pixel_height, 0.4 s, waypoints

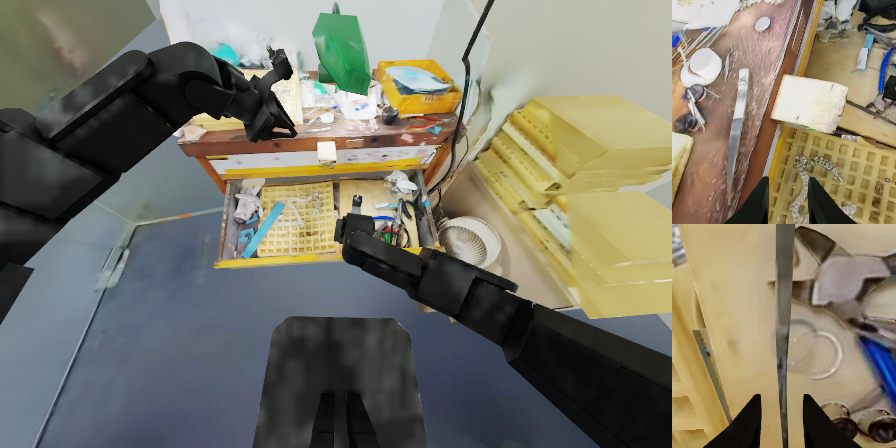R 45 538 281, -3 94 33, 99 8 -12, 22. L -100 242 390, 58 71 41, 34 25 -91, 20. Base. Camera 567, 0 85 52, 100 0 0

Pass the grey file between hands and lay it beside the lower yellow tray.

R350236027501500499501 L290129325500500500502 B500500500
